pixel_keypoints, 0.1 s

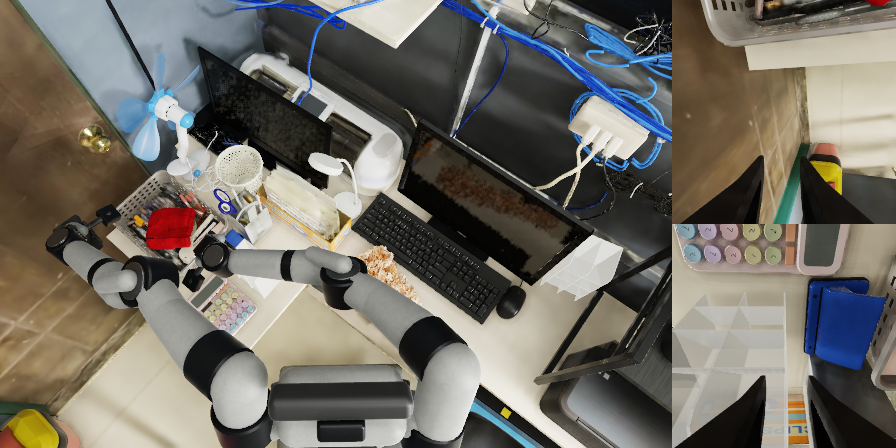R -277 93 1197, 12 27 95, -78 -57 26, 28. L -635 52 1184, -17 20 96, 66 75 -4, 24. Camera 1270, -2 -40 -91

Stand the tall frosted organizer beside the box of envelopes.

R377537500402561499387543501 L239518500263541500250518500
